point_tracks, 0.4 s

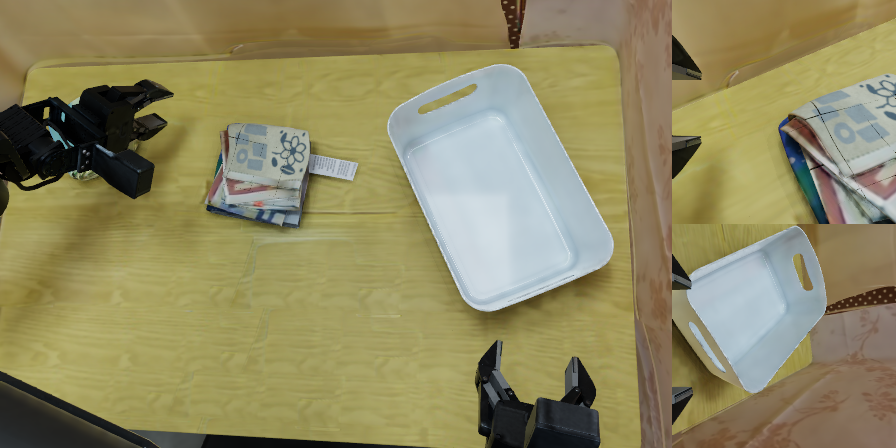R 212 145 632, 26 -65 71, 96 19 -18, 72. L -265 -175 880, 51 -37 78, -35 74 58, 44. Camera 871, -15 -23 -96
0: (530.4, 465.1, 0.546)
1: (490.2, 349.9, 0.640)
2: (578.1, 369.7, 0.623)
10: (91.4, 125.5, 0.787)
11: (154.5, 124.4, 0.899)
12: (162.2, 87.8, 0.862)

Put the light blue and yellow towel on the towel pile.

0: (530.5, 465.0, 0.546)
1: (490.2, 349.8, 0.640)
2: (578.3, 369.6, 0.623)
10: (82.7, 145.2, 0.780)
11: (132.7, 144.5, 0.901)
12: (125.5, 101.6, 0.875)
